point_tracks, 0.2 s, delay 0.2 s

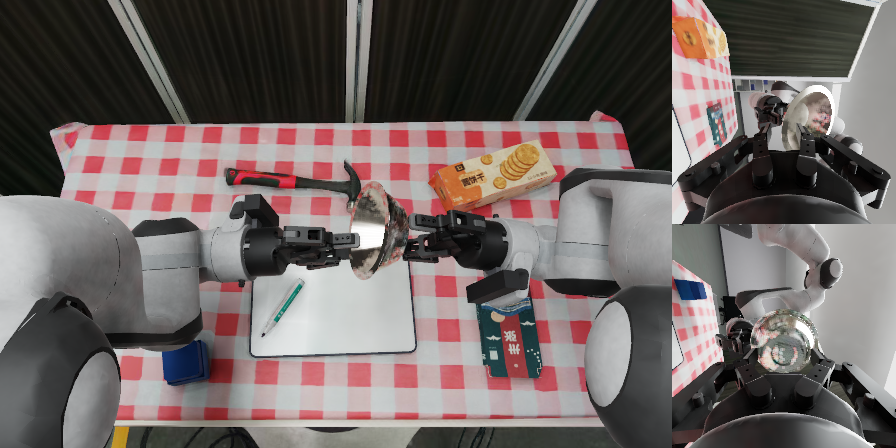R 89 14 680, -94 -13 -31, 33 -37 -87, 81. L 22 33 718, 98 -7 -20, -21 -38 -90, 40. Camera 897, -1 -39 -92
0: (473.0, 243.6, 0.717)
1: (384.5, 245.8, 0.724)
2: (416.8, 220.1, 0.636)
10: (273.7, 251.3, 0.743)
11: (346.9, 239.3, 0.691)
12: (354.5, 253.0, 0.745)

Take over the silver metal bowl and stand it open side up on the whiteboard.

0: (473.1, 243.1, 0.717)
1: (387.1, 243.3, 0.716)
2: (413.8, 222.1, 0.644)
10: (282.3, 250.2, 0.739)
11: (358.9, 241.8, 0.706)
12: (361.2, 246.5, 0.724)
